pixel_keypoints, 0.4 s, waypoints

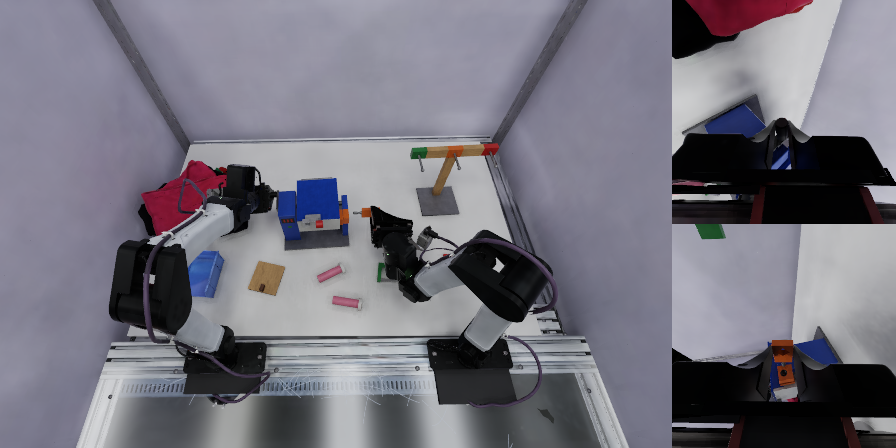R 110 -28 866, -1 -76 65, 1 65 76, 30. L -197 -85 907, -4 -23 97, -6 -97 -23, 18. Camera 860, -2 -51 -86

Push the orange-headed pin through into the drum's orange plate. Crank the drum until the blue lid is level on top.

R543539497538483510537490484 L425466500432452502434461498
